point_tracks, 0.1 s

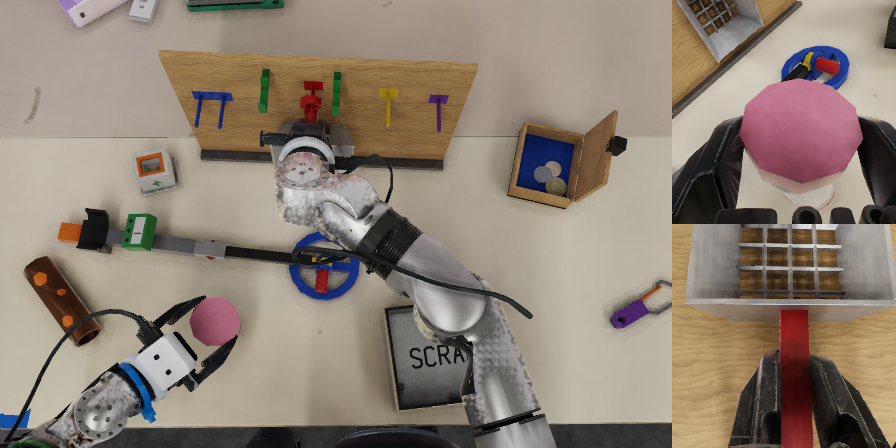R -30 -122 869, 3 -54 84, -100 -5 0, 15. L -147 118 854, 65 -53 55, 61 79 3, 57. Camera 959, 0 -29 -96
0: (305.5, 171.4, 0.768)
1: (326.1, 125.2, 0.869)
2: (297.6, 123.9, 0.869)
10: (133.4, 387.1, 0.788)
11: (233.8, 347.2, 0.855)
12: (194.1, 296.7, 0.853)

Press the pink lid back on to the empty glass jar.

0: (306.8, 170.3, 0.770)
1: (322.3, 123.8, 0.871)
2: (306.0, 123.0, 0.871)
10: (132.5, 386.6, 0.787)
11: (222.4, 333.0, 0.854)
12: (203.3, 308.9, 0.852)
